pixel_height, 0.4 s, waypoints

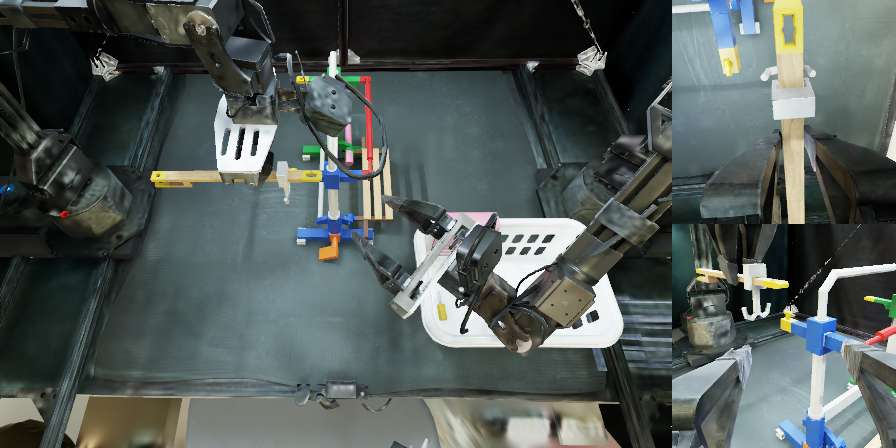R 40 451 264, -76 -18 62, 63 -3 77, 59. L -111 415 311, 0 100 -1, -2 -1 -100, 13. Camera 674, -2 87 50, 100 2 0

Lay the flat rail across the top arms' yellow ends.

R374219223500500500501 L252169250500499500487
